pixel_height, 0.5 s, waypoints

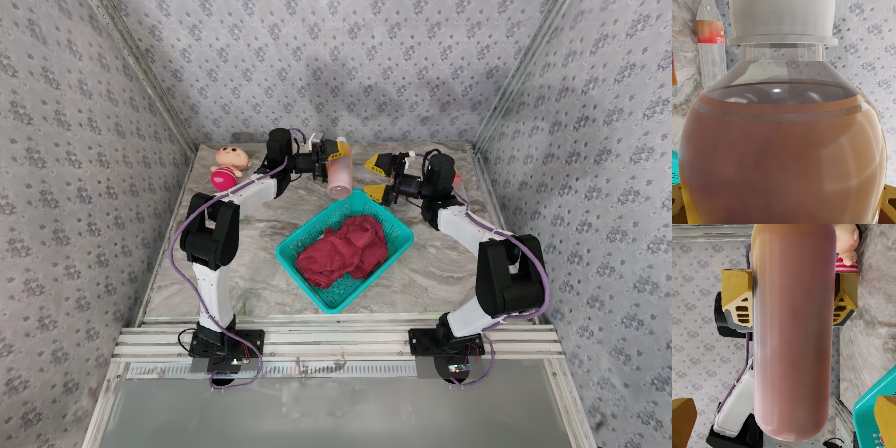R 83 600 495, -95 7 32, 6 100 -3, 92. L 19 614 566, 99 7 12, 6 -100 4, 63. Camera 855, 0 86 50, 100 1 0

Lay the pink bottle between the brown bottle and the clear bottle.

R366178250501500501501 L343161239503501498459
